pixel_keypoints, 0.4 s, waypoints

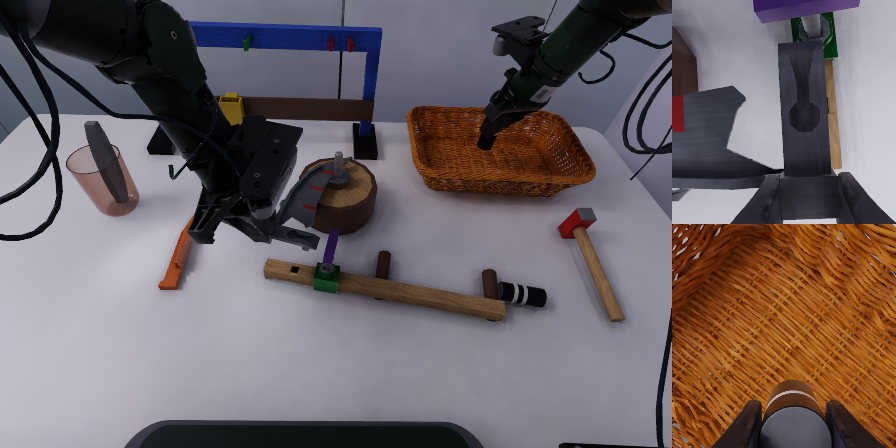R 258 -162 594, -23 42 88, 79 -45 42, 26. L -91 0 453, 30 67 68, -24 74 -63, 24. Camera 439, 3 -65 -76

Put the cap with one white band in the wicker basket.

R714284541658367544665361525 L376383499425509516431491484
